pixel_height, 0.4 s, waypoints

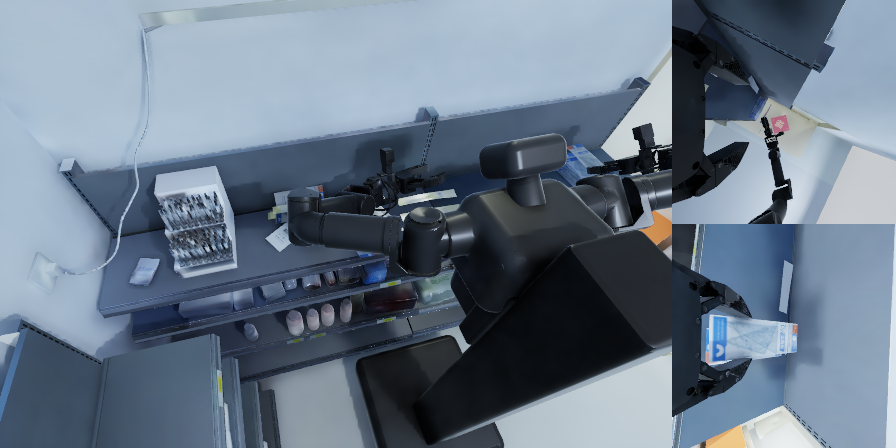R 997 910 961, -17 74 64, 96 -3 29, 75. L 355 813 847, 93 -5 35, 29 -47 -84, 102. Camera 1027, 0 80 60, 100 0 0

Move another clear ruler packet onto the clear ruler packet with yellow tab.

R596168116500500500487 L388184141522514570501
